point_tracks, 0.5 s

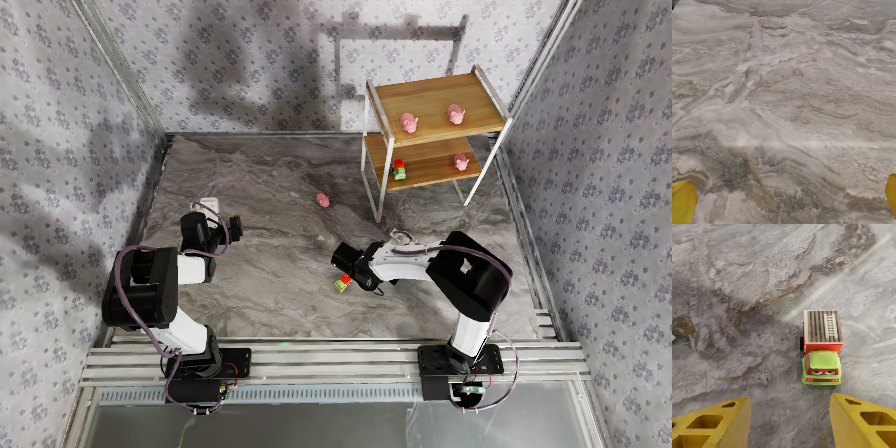R 165 81 999, 50 -24 83, 75 60 -27, 40. L -335 -14 1041, -6 -51 86, 100 -5 4, 93. Camera 959, 0 -51 -86
0: (379.4, 269.1, 0.899)
1: (388.3, 247.1, 1.007)
2: (405.9, 260.8, 0.991)
10: (207.0, 242.3, 0.938)
11: (237.4, 218.0, 1.043)
12: (197.0, 219.9, 1.039)

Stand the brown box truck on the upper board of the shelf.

0: (382.9, 271.8, 0.892)
1: (395.6, 249.7, 0.996)
2: (412.9, 263.7, 0.976)
10: (207.0, 242.2, 0.938)
11: (237.4, 217.9, 1.043)
12: (196.9, 219.8, 1.038)
